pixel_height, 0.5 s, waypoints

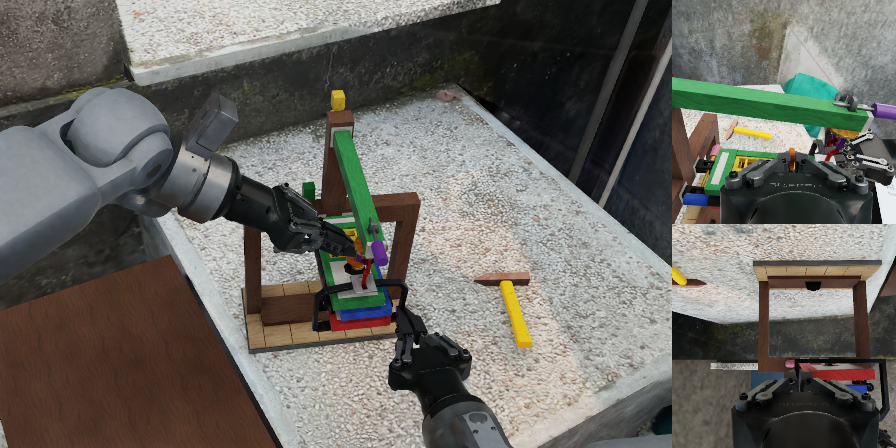R 124 664 542, -20 24 95, -98 0 -21, 5. L 64 595 577, 85 52 7, 17 -14 -97, 6. Camera 869, 5 69 72, 100 -7 0

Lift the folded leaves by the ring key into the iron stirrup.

R401314202500500500495 L357257266507500502494
